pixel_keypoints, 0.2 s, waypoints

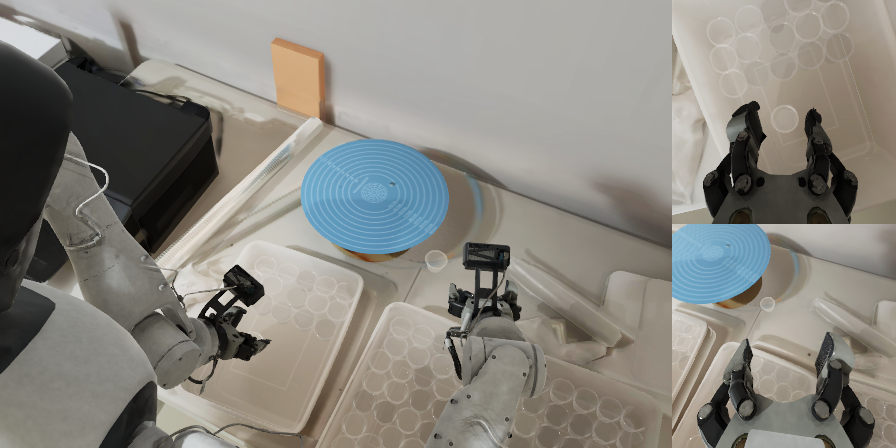R 246 114 1087, 8 -35 93, 100 7 -6, 90. L -155 199 1151, 42 6 91, 76 53 -38, 57. Camera 1108, 0 -59 -81

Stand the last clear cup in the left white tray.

R640602548602566545655569548 L365652459423663461391623464
